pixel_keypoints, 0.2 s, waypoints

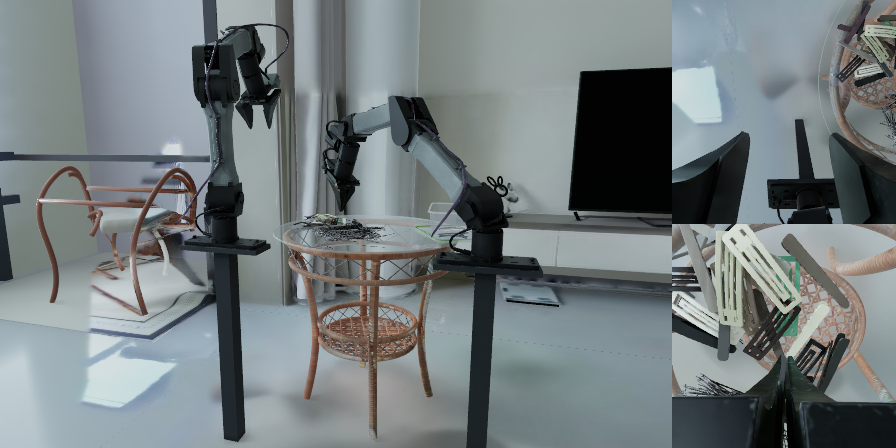R 14 -56 1385, -23 83 51, 88 -4 47, 0. L -229 -304 1353, 17 74 65, 94 7 -32, 59. Camera 252, 0 -98 -18

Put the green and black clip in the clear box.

R512424502501474506506473505 L413295500437350499412350501
